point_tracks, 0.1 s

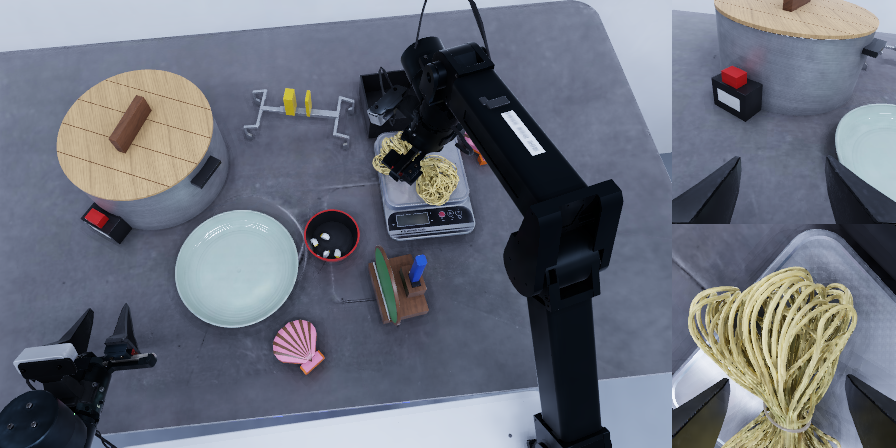R 133 -102 813, -9 36 93, 65 -68 33, 68. L -321 129 673, -4 -74 67, 99 -12 -8, 48. Camera 763, -2 -40 -92
0: (434.9, 124.5, 0.701)
1: (398.8, 180.6, 0.798)
2: (430.0, 147.1, 0.827)
10: (79.7, 400.2, 0.592)
11: (130.3, 313.2, 0.670)
12: (84.3, 318.3, 0.675)

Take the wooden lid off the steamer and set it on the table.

0: (445.4, 108.7, 0.654)
1: (404.7, 170.4, 0.751)
2: (439.3, 133.9, 0.781)
10: (62.9, 347.9, 0.572)
11: (127.9, 276.6, 0.664)
12: (82.7, 276.7, 0.668)
